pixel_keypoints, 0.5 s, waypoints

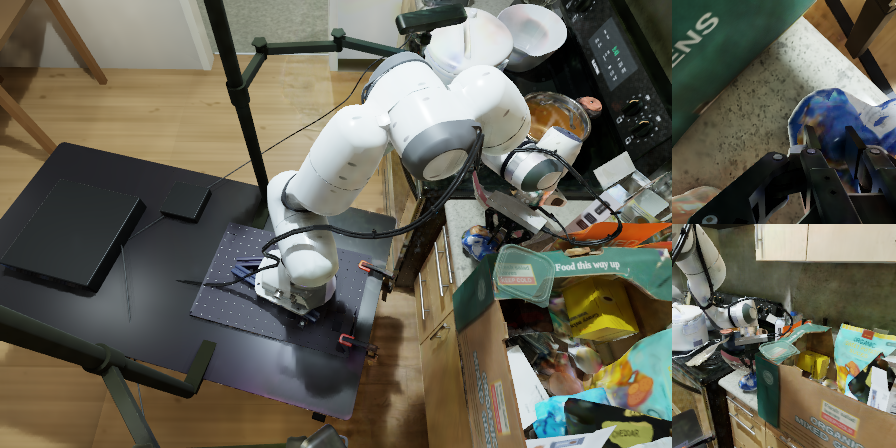R 439 56 1080, -21 75 63, -71 -56 43, 23. Camera 1513, 0 -48 -88

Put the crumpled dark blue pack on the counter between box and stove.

R679481502670542496645519509
